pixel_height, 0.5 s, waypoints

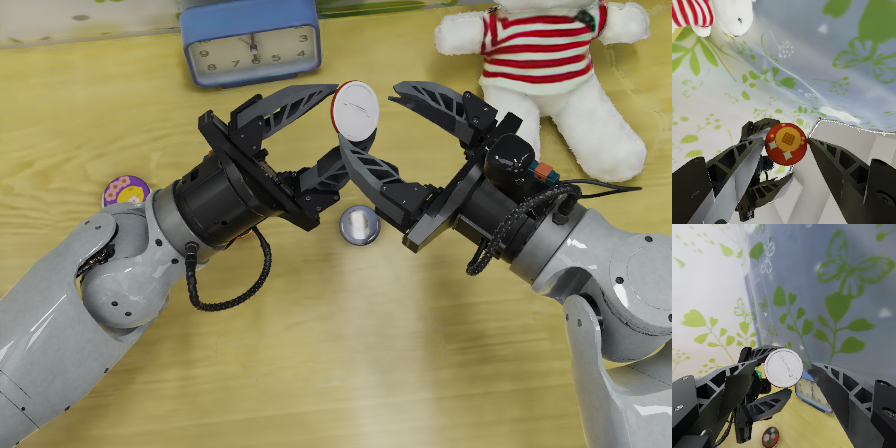R 34 762 316, -79 2 62, 61 20 77, 66. L 7 773 326, 80 -46 39, -60 -70 39, 50. Camera 1047, 0 96 29, 100 0 0

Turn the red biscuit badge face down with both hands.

R359117278500500500476 L345118274500500500490
